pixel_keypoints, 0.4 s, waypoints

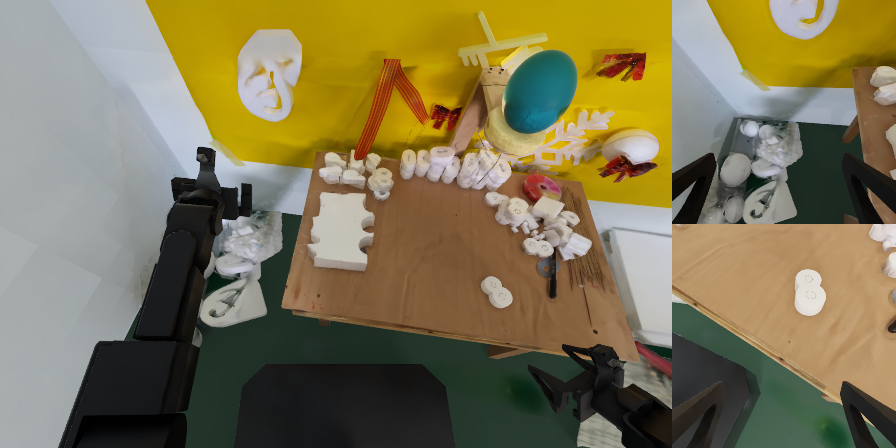R 425 270 590, -31 -25 92, 91 -36 21, 88. L -247 -80 643, -8 -46 89, 99 8 13, 99. Base. Camera 735, 0 -50 -87

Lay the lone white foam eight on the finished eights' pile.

R786778500694721501733686499 B520500504
